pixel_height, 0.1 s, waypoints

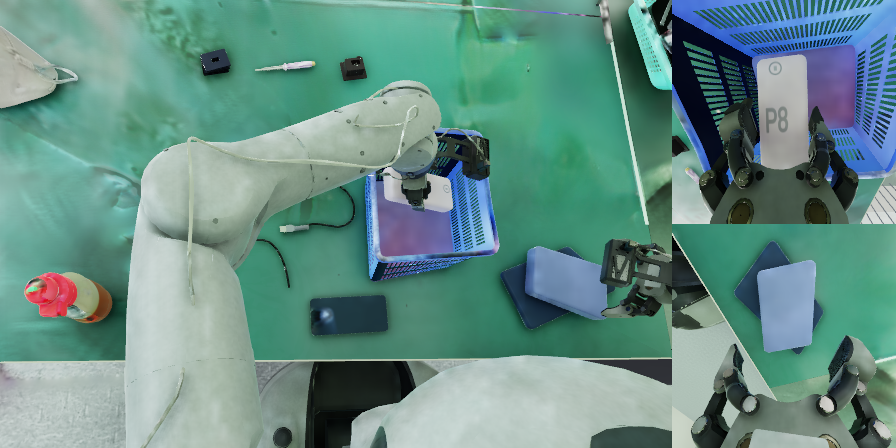R 555 739 109, -31 95 11, 32 0 95, 120. L 231 765 281, 36 93 -1, -5 1 -100, 71. Camera 853, 9 96 26, 100 -10 0

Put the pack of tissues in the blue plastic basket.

R606280115500500500501 L414196051499500500459
